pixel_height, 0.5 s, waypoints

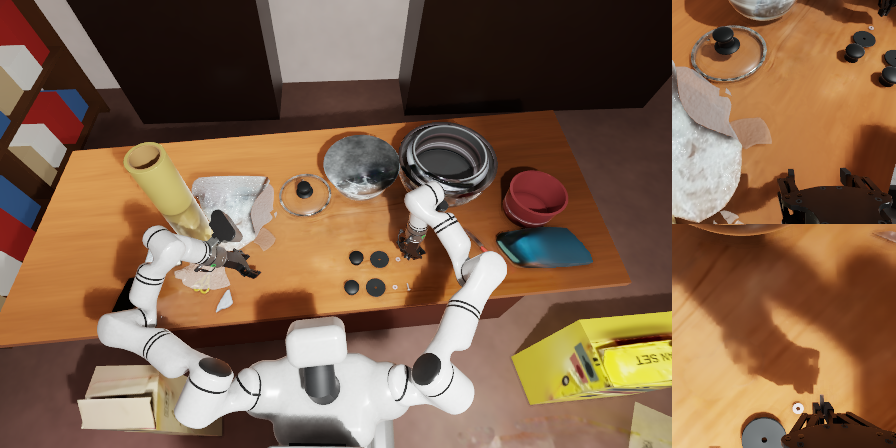R 202 1063 516, 0 100 0, 79 0 -62, 8. L -274 1000 461, 35 90 25, 60 0 -80, 61. Camera 1102, -2 86 51, 100 2 0

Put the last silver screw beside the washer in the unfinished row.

R410259014500501500513 L251265102500500500501
